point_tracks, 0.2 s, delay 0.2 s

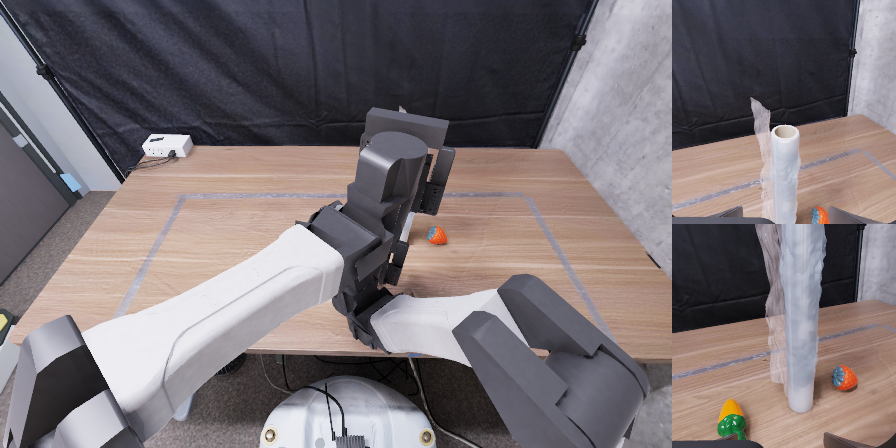R 85 56 681, 36 -56 74, 93 29 -23, 74. L 115 -74 531, 36 -58 73, 93 26 -26, 74. Camera 641, 0 -69 -73
0: (358.6, 291.0, 0.592)
1: (355.2, 243.7, 0.692)
2: (397.5, 257.5, 0.671)
10: (387.1, 220.5, 0.443)
11: (433.6, 185.7, 0.519)
12: (377.7, 172.8, 0.543)

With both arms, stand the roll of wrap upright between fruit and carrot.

0: (365.4, 283.8, 0.567)
1: (362.8, 242.7, 0.677)
2: (406.1, 257.1, 0.650)
10: (382.1, 197.1, 0.394)
11: (429.3, 166.0, 0.477)
12: (368.4, 154.3, 0.498)
